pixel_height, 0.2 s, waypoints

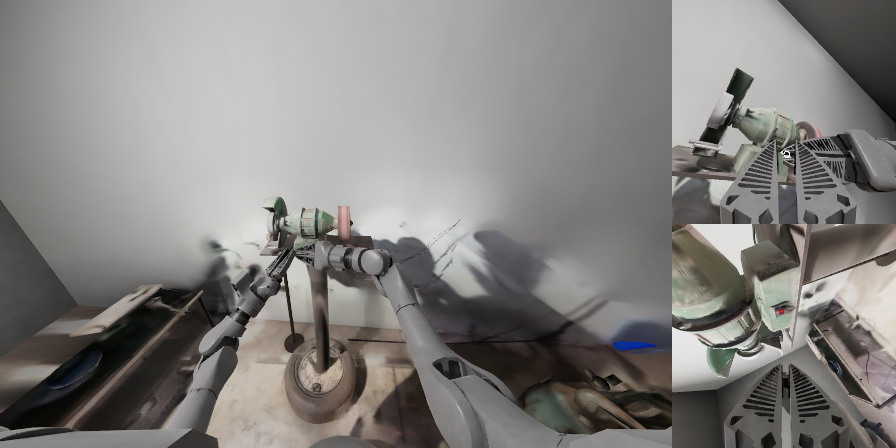R -151 413 645, -81 25 53, -3 89 -46, 10. L -180 403 627, 46 -40 79, 76 -27 -58, 29. Base. Camera 490, 0 41 91, 100 0 0

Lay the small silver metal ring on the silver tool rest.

R299252080501500499496 L289253088500500499501 B499500500
